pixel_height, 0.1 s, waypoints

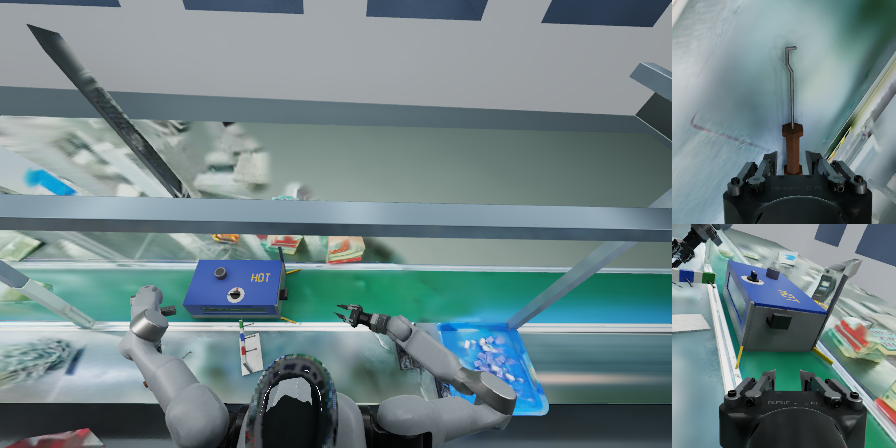R 39 1177 527, -81 39 45, 36 -28 89, 29. L -706 1295 331, 2 81 -59, 57 -49 -65, 35. Camera 1348, 2 75 66, 100 -3 0

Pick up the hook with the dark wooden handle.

R336310171500500500501 L160371027500500500494
